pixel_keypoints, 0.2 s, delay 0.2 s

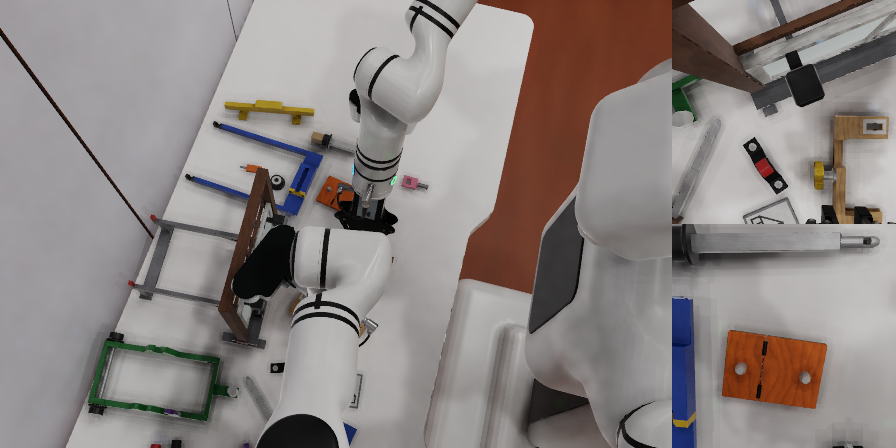R 40 22 993, -7 55 83, 96 27 -10, 6. L -3 153 907, 0 37 93, 57 -76 31, 19. Camera 949, 0 -37 -93

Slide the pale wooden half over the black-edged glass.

R535452500520519500532524500 L496632521503649518489678520
